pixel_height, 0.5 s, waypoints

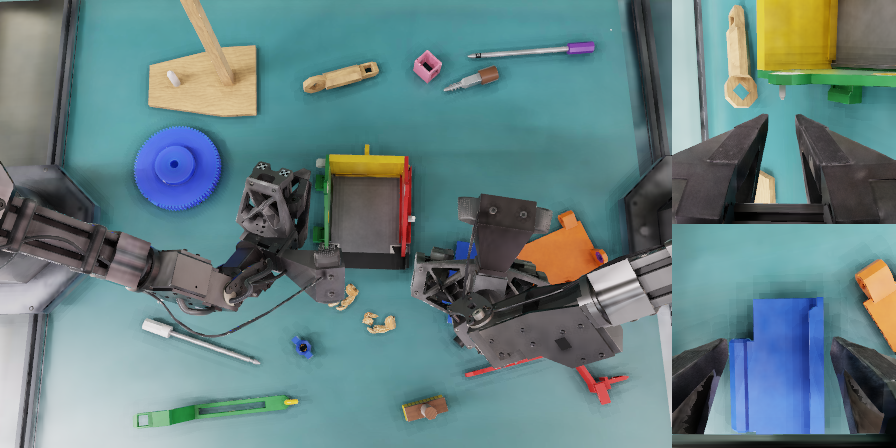R 139 745 117, 7 87 48, 99 2 -16, 58. L -75 728 223, 41 49 77, -2 85 -53, 13. Camera 792, -4 97 22, 100 5 0

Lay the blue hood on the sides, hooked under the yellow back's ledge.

R472255025501500499501 L304182064500500500501
